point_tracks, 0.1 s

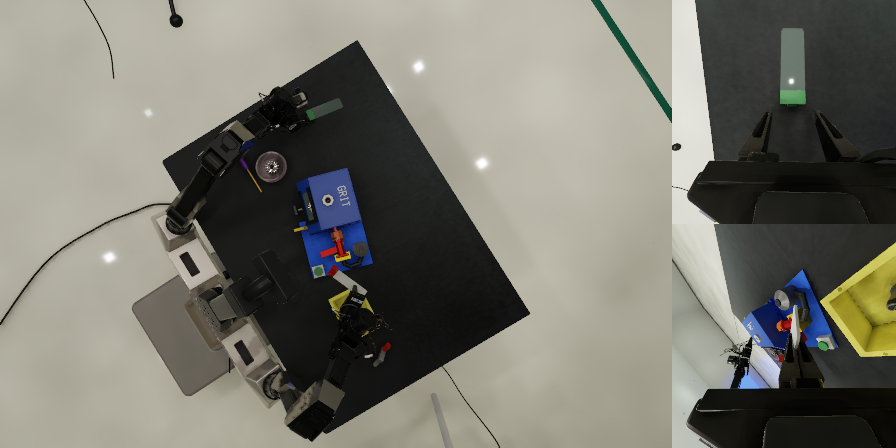R 59 205 1287, 18 -62 76, -36 68 64, 3. L -118 -389 1428, 58 -23 78, 43 90 -5, 59. Camera 1459, 0 -6 -100
0: (348.8, 317.8, 1.195)
1: (355.9, 285.7, 1.279)
2: (353.1, 289.9, 1.294)
10: (279.5, 115.5, 1.335)
11: (307.6, 124.6, 1.426)
12: (298.1, 104.9, 1.430)

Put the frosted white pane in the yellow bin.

0: (352.4, 325.4, 1.189)
1: (358.1, 295.3, 1.282)
2: (355.3, 299.2, 1.293)
10: (279.7, 115.7, 1.335)
11: (307.9, 124.8, 1.426)
12: (298.4, 104.8, 1.430)
